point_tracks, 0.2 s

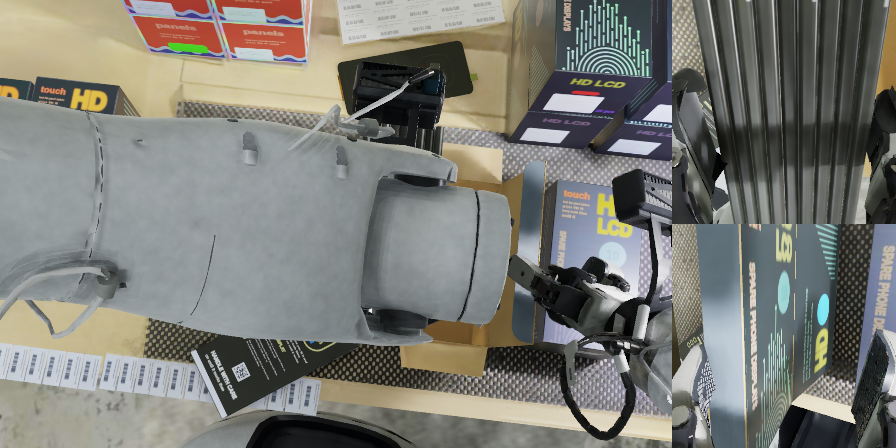R 199 46 723, -37 -35 86, 87 20 46, 79. L 52 -7 685, 4 -9 99, 99 12 -3, 78. Camera 894, 0 -22 -98
0: (637.7, 332.6, 0.620)
1: (507.0, 263.3, 0.700)
2: (584.6, 281.1, 0.746)
10: (401.1, 229.6, 0.565)
11: (449.4, 222.7, 0.684)
12: (340.3, 209.5, 0.686)

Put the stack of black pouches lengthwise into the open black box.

0: (652.0, 334.4, 0.629)
1: (534.1, 267.8, 0.713)
2: (574.3, 278.9, 0.743)
10: (401.4, 230.6, 0.566)
11: (427.4, 221.6, 0.685)
12: (363.4, 213.9, 0.686)
